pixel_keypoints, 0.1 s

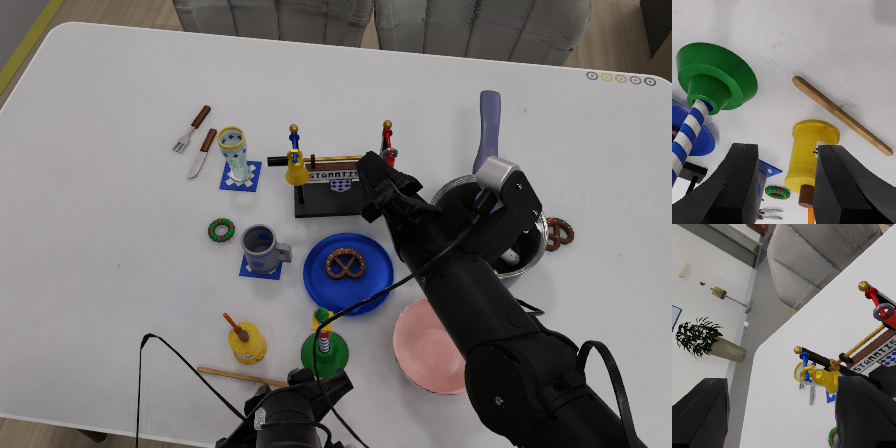R 52 -38 488, -36 -66 66, 55 42 72, 50. L -64 196 597, -14 -5 99, -87 49 -10, 26. Camera 698, 0 -50 -87

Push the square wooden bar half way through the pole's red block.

R616575500536417503568464497 L437814508412777500444733507
